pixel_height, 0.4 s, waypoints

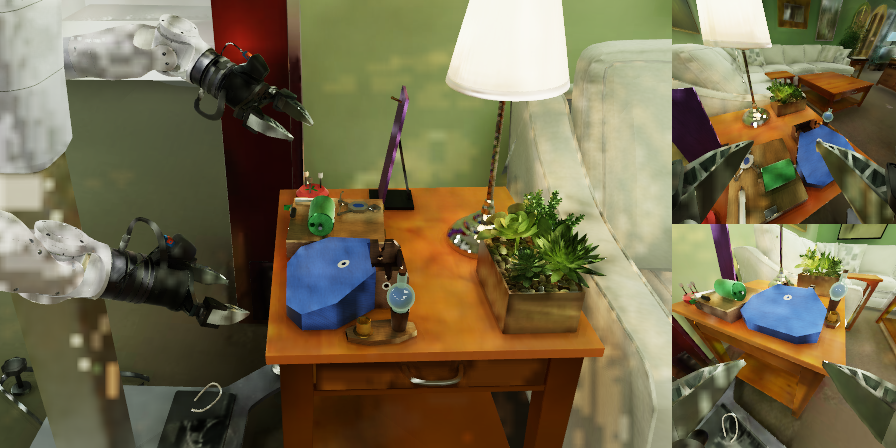R -178 633 879, 76 50 41, 47 1 -88, 108. L -75 432 1148, 83 43 -36, -39 -2 -92, 81. Camera 681, 0 49 87, 100 0 0

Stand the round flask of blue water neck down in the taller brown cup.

L337153251513508524477
